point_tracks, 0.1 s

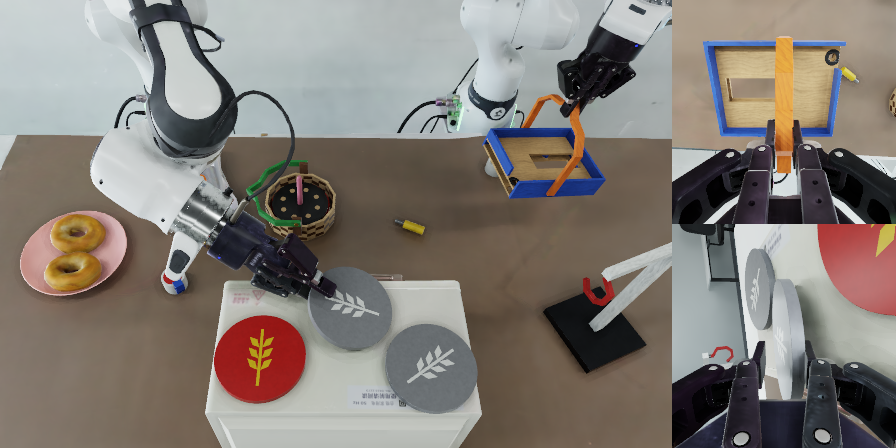R -20 95 733, 83 54 17, -44 43 79, 32. L 393 -193 870, -16 60 78, -97 5 -24, 15. Camera 887, 3 -59 -80
0: (248.5, 246.5, 0.712)
1: (329.5, 285.7, 0.712)
2: (313.9, 297.9, 0.753)
10: (613.2, 45.6, 0.777)
11: (562.6, 108.3, 0.866)
12: (580.8, 108.3, 0.875)

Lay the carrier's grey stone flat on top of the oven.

0: (259.1, 245.5, 0.709)
1: (337.1, 290.3, 0.719)
2: (316.3, 299.8, 0.762)
10: (613.2, 45.6, 0.777)
11: (566.5, 108.3, 0.868)
12: (577.0, 108.3, 0.873)
